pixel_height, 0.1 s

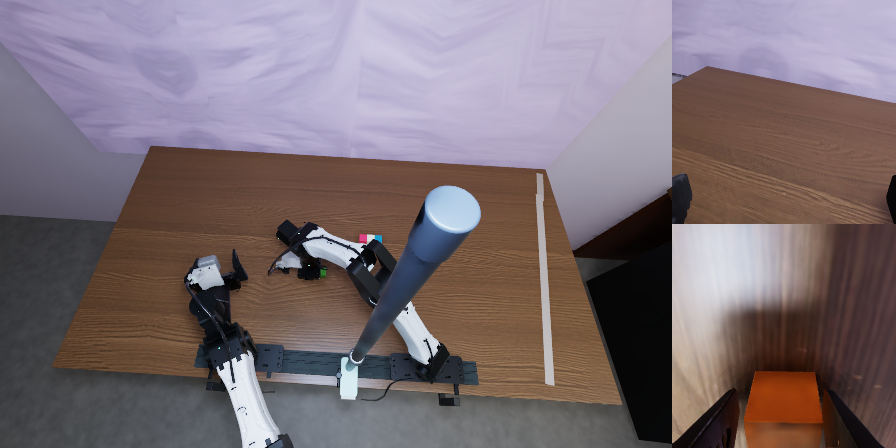R -58 993 373, 1 100 -1, 4 1 100, 39. L -300 803 340, -23 11 97, 97 -7 24, 96. Camera 1009, 2 87 49, 100 -2 0

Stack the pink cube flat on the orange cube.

R310270027502500502517 L217258206500500500501
